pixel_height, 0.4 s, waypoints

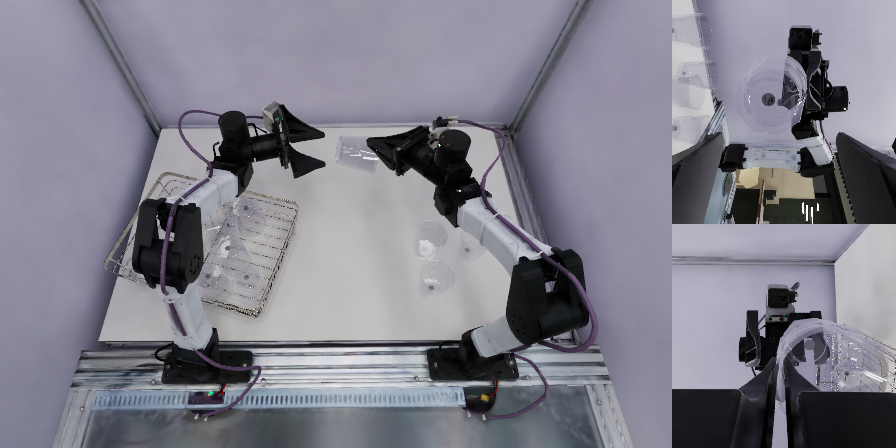R 79 645 590, -65 9 76, 9 99 -4, 6. L -43 673 596, 96 3 28, 2 -100 3, 89. Camera 960, -1 86 51, 100 1 0

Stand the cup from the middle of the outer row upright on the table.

R385155240505509442494 L298148302525463525501
